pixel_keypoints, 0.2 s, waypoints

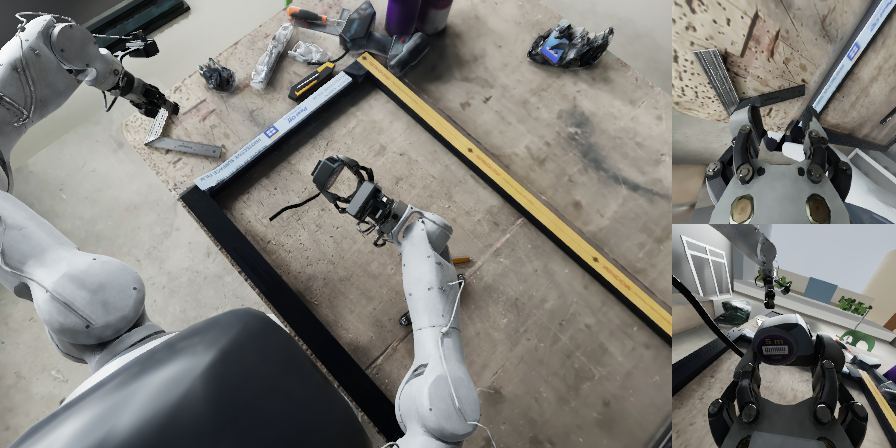R -16 -107 789, -82 -57 -1, 57 -82 -4, 69. L -416 -282 938, 38 19 90, 89 17 -42, 52. Camera 945, 0 -30 -95

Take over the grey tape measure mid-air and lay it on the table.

R540472500485437499499408501 L295294491352334479331333492
